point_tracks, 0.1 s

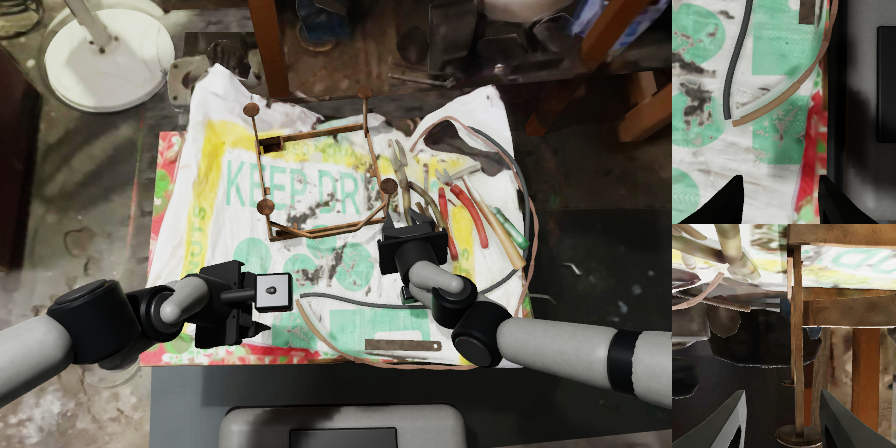R 103 -12 774, -13 -64 76, -99 17 -2, 34. L -101 124 657, 50 30 82, 4 93 -37, 34. Camera 833, 0 -37 -93
0: (419.1, 269.3, 0.682)
1: (416.3, 213.8, 0.774)
2: (383.4, 219.5, 0.773)
10: (198.4, 299.4, 0.559)
11: (262.0, 334.3, 0.647)
12: (262.5, 294.7, 0.667)

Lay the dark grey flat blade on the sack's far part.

0: (422.8, 272.4, 0.680)
1: (420.1, 216.1, 0.771)
2: (387.0, 221.8, 0.771)
10: (198.3, 302.2, 0.560)
11: (262.0, 336.6, 0.648)
12: (262.5, 296.7, 0.668)
